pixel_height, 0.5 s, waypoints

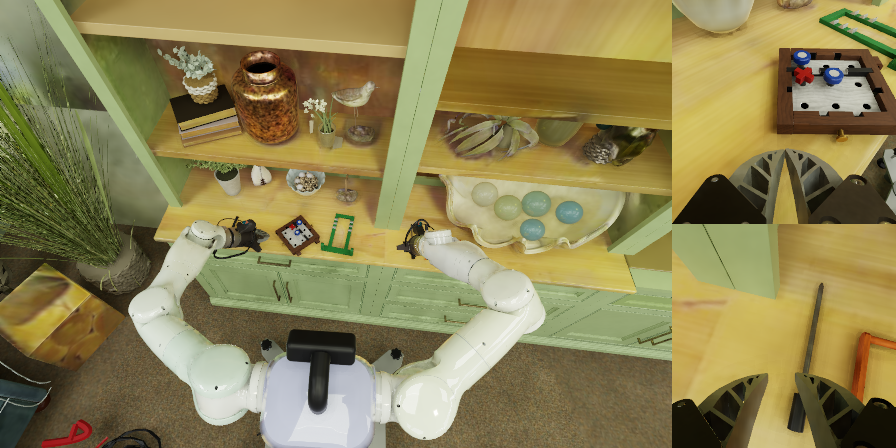R 289 1169 656, -10 85 51, 99 2 16, 20. L -259 1183 704, 59 66 46, 62 -1 -78, 0. Camera 1222, 1 84 54, 100 -1 0

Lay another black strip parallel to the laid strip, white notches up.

R450248051497522498501 L267235038500500500500
